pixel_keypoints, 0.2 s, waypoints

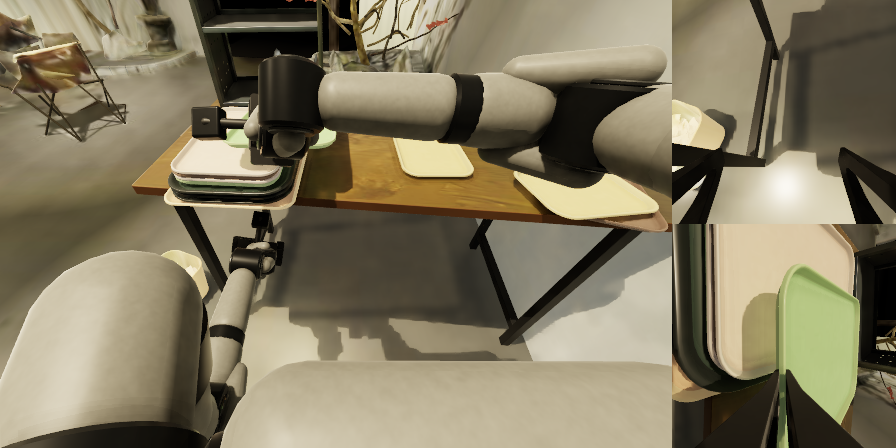R -126 -145 496, -34 -5 94, 1 -100 -5, 4. L -224 72 812, -14 -5 99, 98 14 15, 89. Base. Camera 375, 1 -70 -71

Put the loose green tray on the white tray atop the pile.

R408357489406392491406376491
